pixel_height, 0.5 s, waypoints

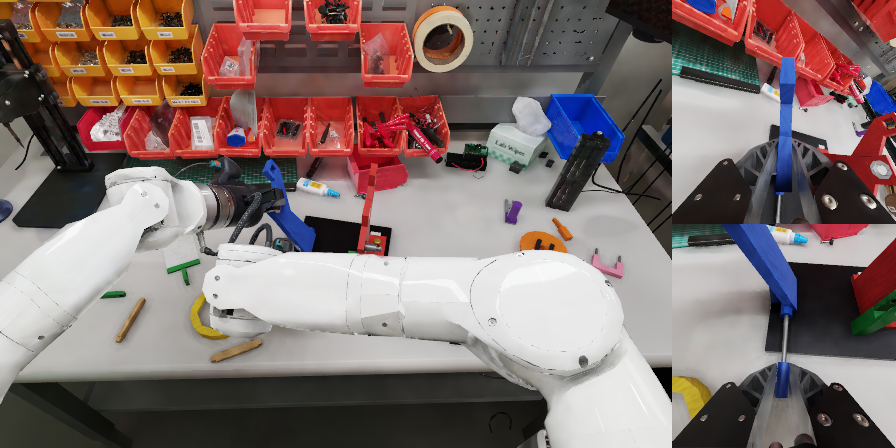R -84 651 413, 8 84 54, 99 -2 -13, 14. L -111 553 548, 49 59 64, 84 -53 -15, 12. Camera 672, 0 74 67, 100 0 0

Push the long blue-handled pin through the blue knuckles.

R293286025500500501486 L280206118500500500488
